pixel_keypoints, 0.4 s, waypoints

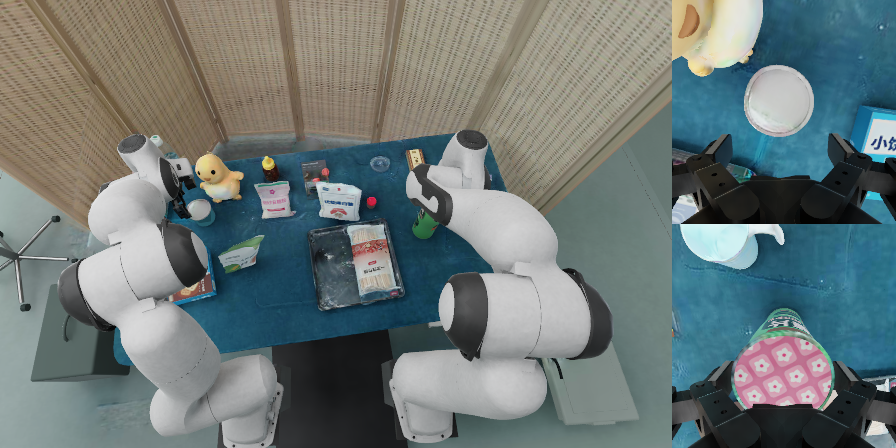R 305 -56 1097, 0 41 91, 3 91 -41, 85. L -498 -63 1171, 1 41 91, 41 83 -38, 85. Camera 1170, -1 -40 -91

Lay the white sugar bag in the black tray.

R611428456598444456602479465 L334444500354493498346451502
